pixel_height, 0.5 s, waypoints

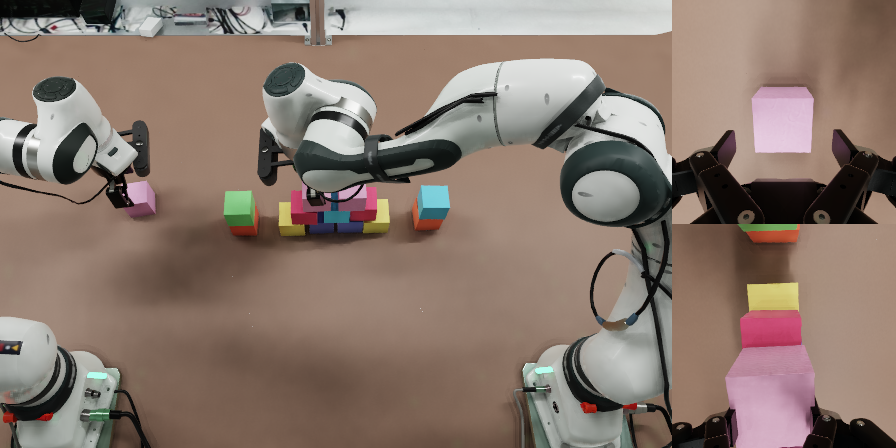R -25 934 526, 14 99 0, -2 0 100, 55. L -474 1009 568, -1 100 0, 18 0 -98, 88. Camera 1094, 1 90 43, 100 -1 0

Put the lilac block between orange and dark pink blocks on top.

R325191162500500500460 L138198033500500499460
